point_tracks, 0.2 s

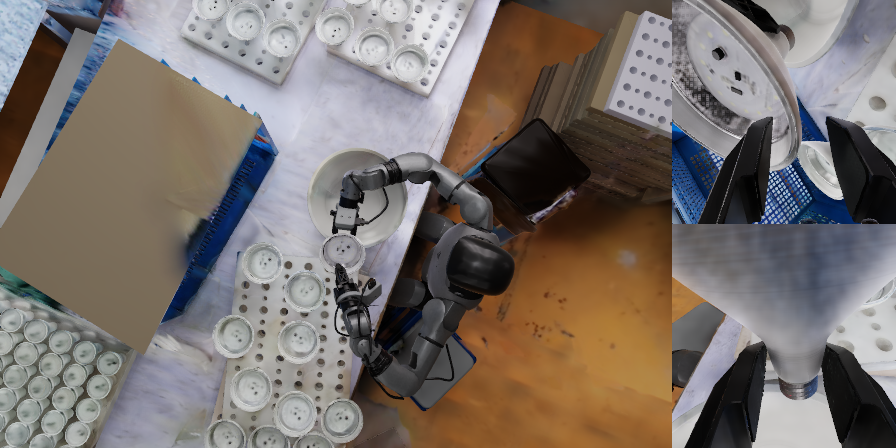R 18 47 1287, -13 92 36, -99 -16 4, 32. L 7 125 1248, -26 -68 68, 3 70 71, 33. Camera 1504, 0 -8 -100
0: (349.1, 199.8, 1.244)
1: (352.2, 242.8, 1.286)
2: (333.3, 239.7, 1.288)
10: (351.3, 307.9, 1.166)
11: (338.9, 277.6, 1.267)
12: (338.3, 264.9, 1.229)

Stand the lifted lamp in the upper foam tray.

0: (349.0, 199.8, 1.244)
1: (346.3, 241.8, 1.287)
2: (339.1, 240.7, 1.287)
10: (350.4, 304.9, 1.171)
11: (337.7, 275.4, 1.273)
12: (337.3, 262.3, 1.234)
